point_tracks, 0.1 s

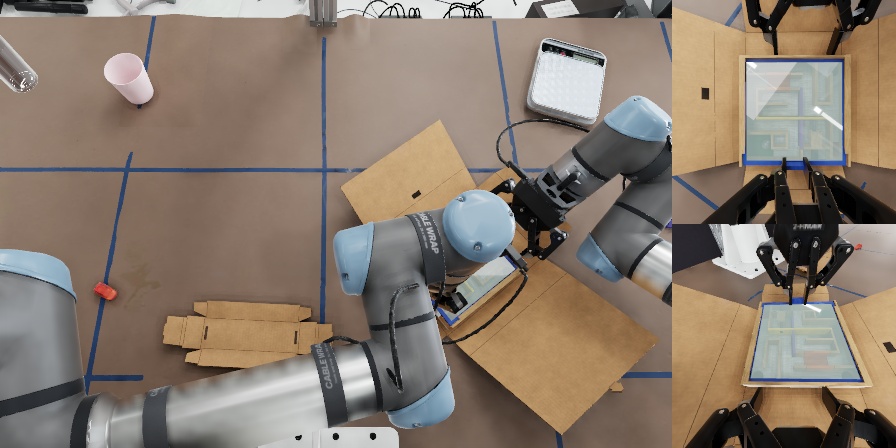R 302 34 818, -44 60 67, -60 -75 28, 88. L 152 107 755, 0 35 94, 59 76 -28, 28. Camera 792, 1 -35 -94
0: (544.0, 201.6, 0.738)
1: (516.2, 263.9, 0.804)
2: (476.1, 220.6, 0.833)
10: (438.5, 268.0, 0.643)
11: (432.3, 296.4, 0.749)
12: (414.5, 274.4, 0.762)

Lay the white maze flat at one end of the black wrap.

0: (545.2, 200.9, 0.738)
1: (517.3, 263.3, 0.803)
2: (477.1, 220.1, 0.833)
10: (437.0, 267.6, 0.645)
11: (426.0, 289.1, 0.755)
12: (418.6, 280.0, 0.761)
